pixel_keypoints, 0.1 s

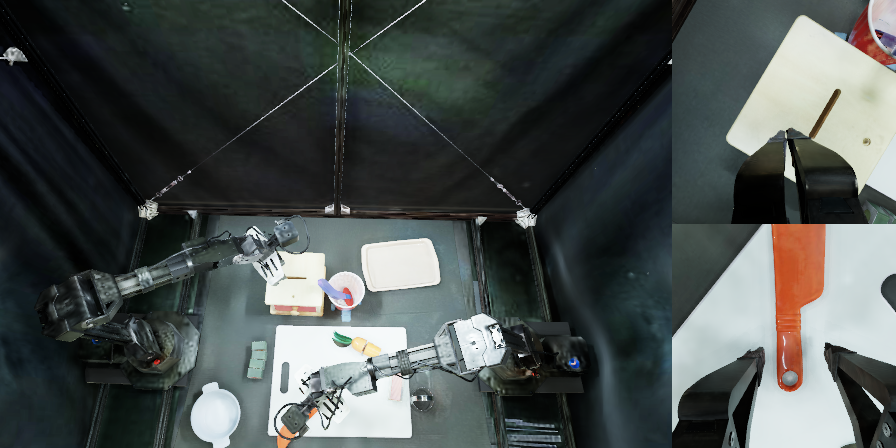R -43 449 1108, -13 55 82, -71 -64 31, 46. L -145 99 1145, 39 18 91, 52 77 -37, 0. Camera 1232, 1 -44 -90

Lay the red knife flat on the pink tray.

R488751510491782510474756507 L420548500
